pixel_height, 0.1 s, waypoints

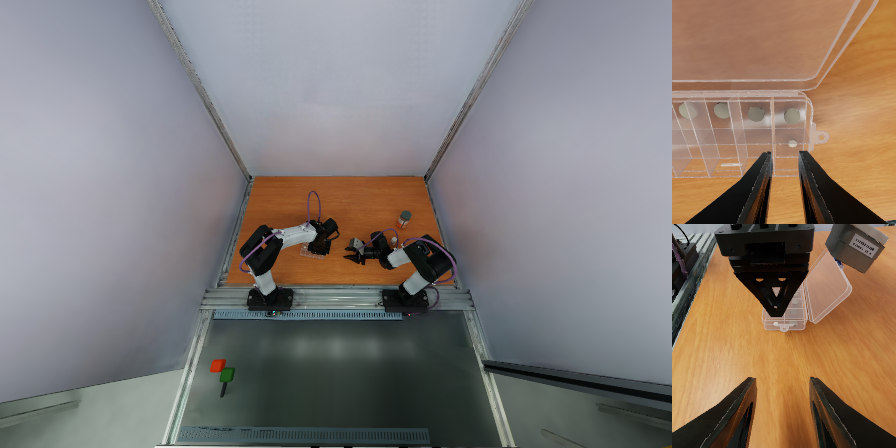R 51 907 364, -90 42 15, 17 2 98, 36. L -77 929 377, 2 100 2, 98 -2 -18, 19. Camera 967, 0 86 50, 100 0 0

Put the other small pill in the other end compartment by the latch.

R347253059500500500501 L307247058498500502501
